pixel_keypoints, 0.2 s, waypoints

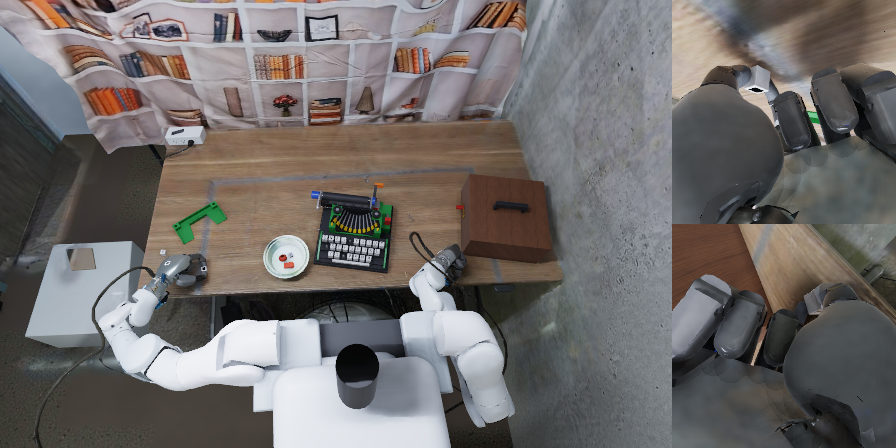R 421 167 1397, 74 49 46, -26 85 -46, 15, tips -44 -152 231, -44 -176 231, -14 -138 140, 5 -143 133, 20 -150 124. L -456 160 1416, 49 29 82, -27 -85 46, 14, tips -61 156 217, -62 179 218, -32 150 130, -9 154 129, 2 168 111. Camera 1332, -1 -47 -88

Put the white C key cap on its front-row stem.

R602538478622557483621567487i500499500 L348547488373557489373566492m500500500l500500500
